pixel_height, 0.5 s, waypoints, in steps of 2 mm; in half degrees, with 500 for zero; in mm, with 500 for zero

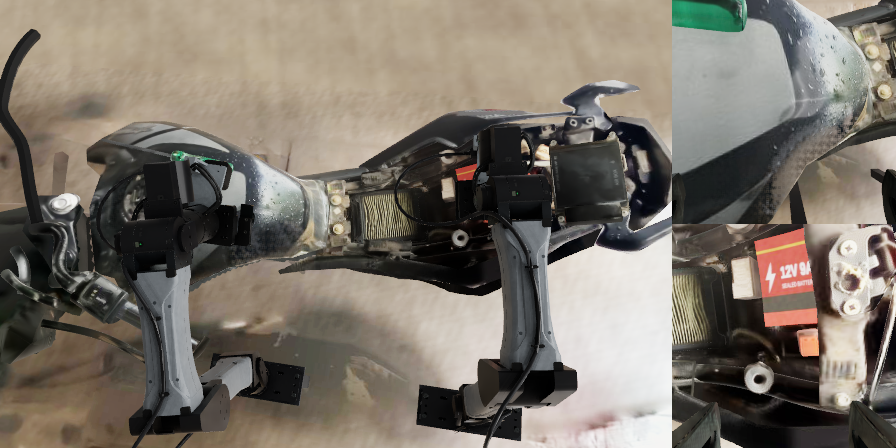R 202 815 312, 8 93 35, 100 -8 -3, 62. L -262 770 280, 7 89 46, 99 0 -16, 98. Camera 1821, -8 95 32, 100 8 0

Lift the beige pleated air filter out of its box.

R434202462489493509482 L223215526500500500500
